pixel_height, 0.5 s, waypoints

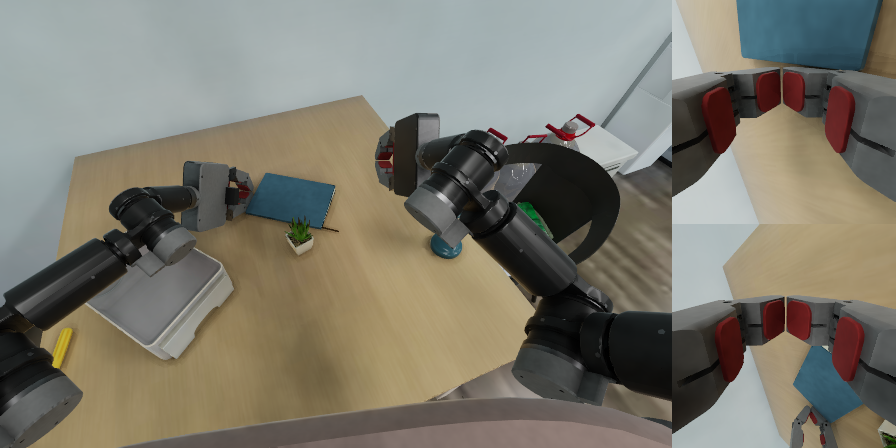R 111 529 616, -16 66 73, -1 74 -67, 6. L -252 655 633, 17 67 72, -16 74 -65, 7. Base. Head -7 52. Camera 672, 0 79 62, 100 0 0

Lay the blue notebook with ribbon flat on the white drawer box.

R381161143500500500499 L258196019500485500499 B500500500 E500500
